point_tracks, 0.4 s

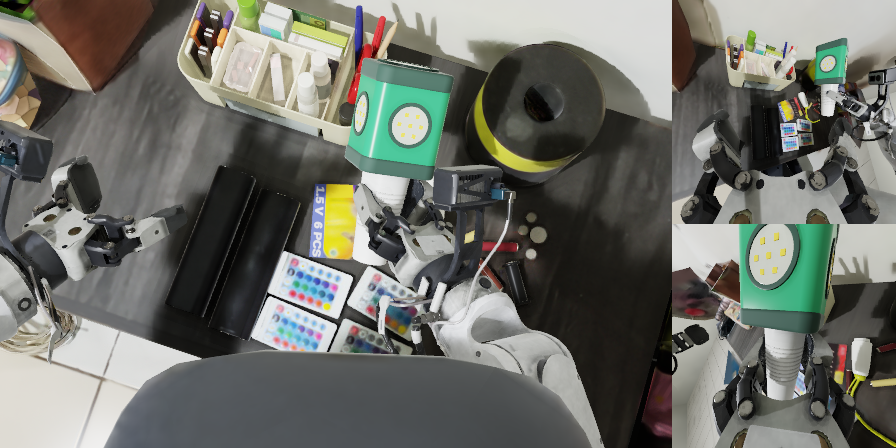R 47 -35 884, -47 -73 49, 78 -9 62, 50. L -191 -33 815, 62 -55 55, 77 30 -57, 120. Camera 1065, 0 -17 -99
0: (441.1, 277.7, 0.826)
1: (355.3, 193.6, 0.863)
2: (404.8, 188.9, 0.906)
10: (40.3, 260.8, 0.749)
11: (188.4, 210.4, 0.775)
12: (97.8, 171.3, 0.855)

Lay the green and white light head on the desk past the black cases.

0: (407.0, 287.3, 0.838)
1: (322.0, 211.1, 0.873)
2: (339.9, 204.4, 0.892)
10: (52.5, 240.8, 0.752)
11: (203.7, 204.6, 0.766)
12: (128.5, 168.1, 0.863)
